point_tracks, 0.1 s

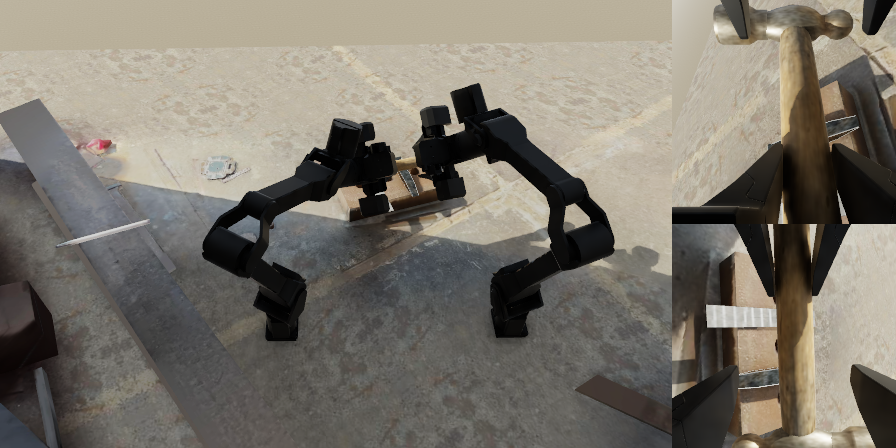R 177 -132 1303, -53 13 84, -20 -98 2, 57. L 108 -120 1326, 65 -14 75, 20 98 2, 20. Camera 1097, -1 -66 -75
0: (460.9, 147.3, 1.202)
1: (424.5, 178.5, 1.302)
2: (417.0, 142.7, 1.303)
10: (351.4, 171.8, 1.237)
11: (388.9, 176.6, 1.327)
12: (385.2, 158.0, 1.326)

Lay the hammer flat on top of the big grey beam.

0: (476.9, 135.8, 1.166)
1: (440.6, 172.3, 1.264)
2: (438.1, 136.5, 1.279)
10: (335.2, 160.1, 1.235)
11: (368.5, 159.2, 1.332)
12: (365.4, 150.4, 1.332)
